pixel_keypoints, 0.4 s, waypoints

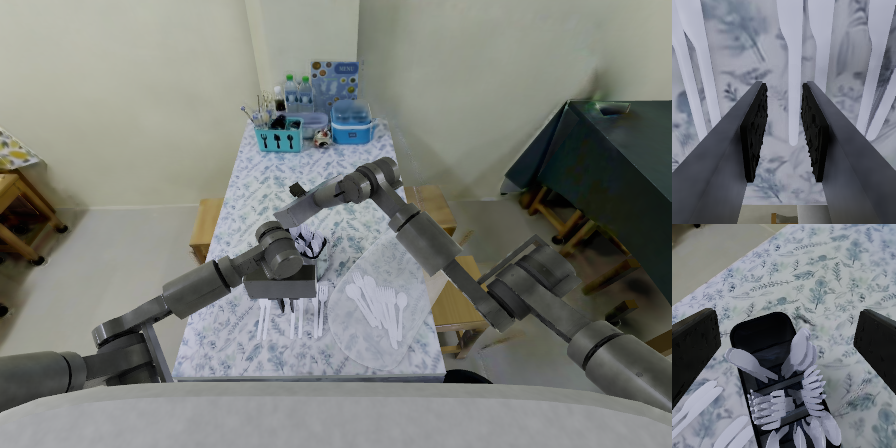R -122 -42 861, -51 8 86, 71 -53 47, 79. L -131 227 874, 0 66 75, 100 -1 1, 19. Base. Head 0 49. Camera 868, 0 -66 -76

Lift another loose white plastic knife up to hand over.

R474466499440490497470461501 L447599525457631523447631523 B500500499 E500499
